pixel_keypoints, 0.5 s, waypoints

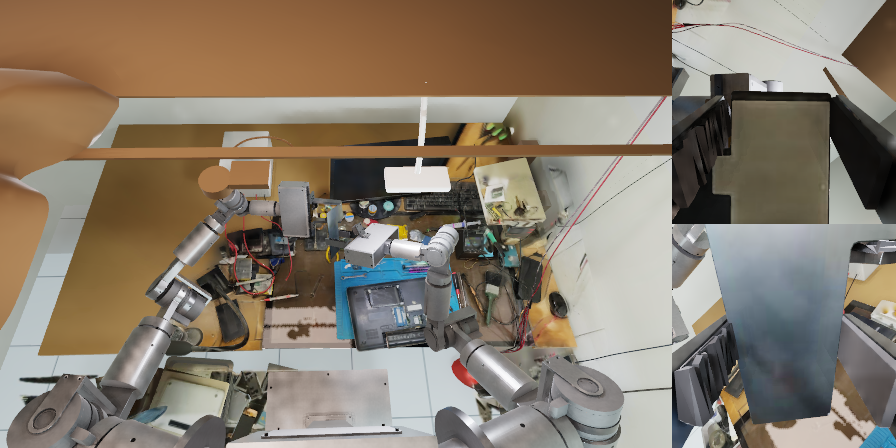R -3 39 1011, -84 -13 53, 53 -41 74, 50. L 2 -37 1014, 99 5 -15, -3 -88 -48, 51. Camera 1269, 2 -46 -89

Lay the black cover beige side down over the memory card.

R533522481494525499505511490 L462485517498462503502501503
